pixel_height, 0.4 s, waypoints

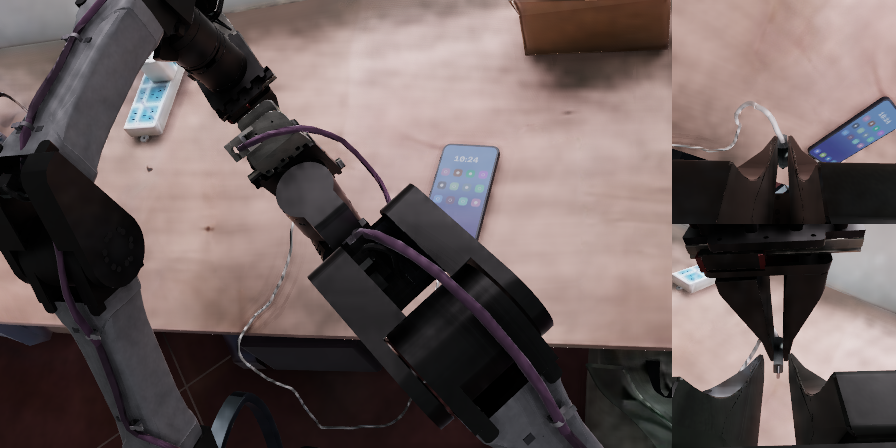R -296 564 483, -46 -11 88, 89 -10 45, 18. L -307 565 510, 3 98 19, 89 -12 44, 7. Camera 716, -32 81 50, 93 37 0

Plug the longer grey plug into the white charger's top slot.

R284138150500500500495 L278124150499500500493
